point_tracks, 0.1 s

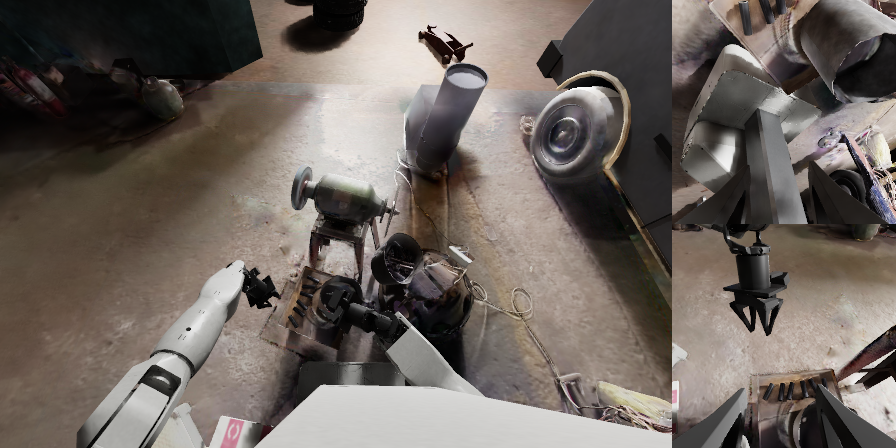R -27 238 808, -77 -11 63, 46 -79 42, 47. L -225 279 986, 39 58 71, 78 -62 8, 39. Base. Camera 1365, -1 -47 -88
0: (360.1, 316.6, 0.733)
1: (321.7, 313.7, 0.794)
2: (332.2, 293.4, 0.822)
10: (254.5, 286.8, 0.901)
11: (280.8, 295.3, 0.989)
12: (267.9, 305.6, 0.984)
base: (0.000, 0.000, 0.000)

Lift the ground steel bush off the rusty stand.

0: (360.2, 316.0, 0.734)
1: (321.8, 313.1, 0.795)
2: (332.2, 292.9, 0.823)
10: (254.6, 286.7, 0.901)
11: (280.8, 295.2, 0.989)
12: (268.0, 305.5, 0.984)
base: (0.000, 0.000, 0.001)
